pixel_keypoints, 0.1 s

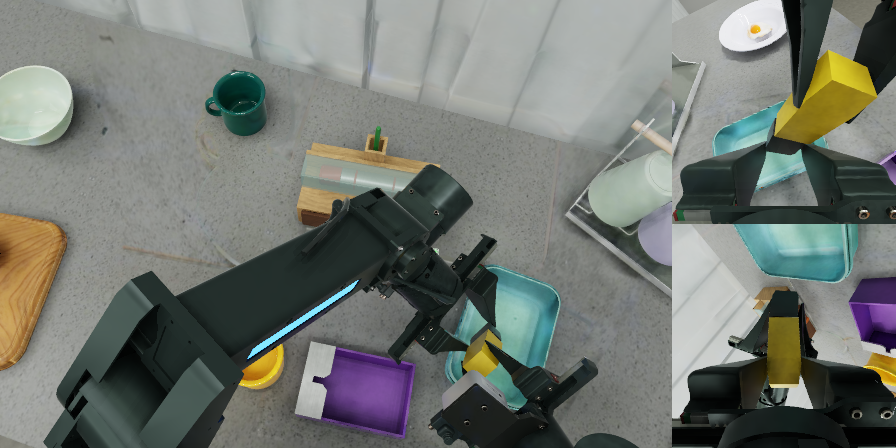R 151 141 588, -28 -58 77, -64 70 30, 32. L 166 128 662, 62 60 50, -66 75 -8, 36. Camera 780, 0 -39 -92

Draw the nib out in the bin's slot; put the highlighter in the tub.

R736865524670704518657723502 L601591500649676514659655509
